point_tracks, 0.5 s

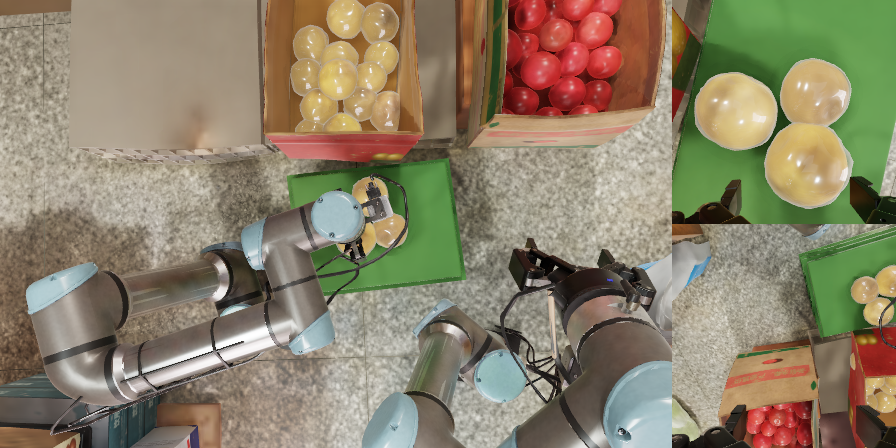R 294 34 667, 16 -39 91, -98 -15 11, 88. L 29 9 1087, 9 8 99, 33 94 -10, 87. Camera 1205, -9 -7 -99
0: (591.7, 299.0, 0.558)
1: (608.3, 257.3, 0.661)
2: (522.2, 243.9, 0.673)
10: (345.8, 223.7, 0.968)
11: (358.1, 252.3, 1.082)
12: (341.2, 204.2, 1.093)

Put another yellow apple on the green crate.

0: (591.7, 299.0, 0.558)
1: (608.3, 257.2, 0.661)
2: (522.2, 243.9, 0.673)
10: (350.4, 231.1, 0.966)
11: (365.3, 257.8, 1.079)
12: (342.4, 211.9, 1.091)
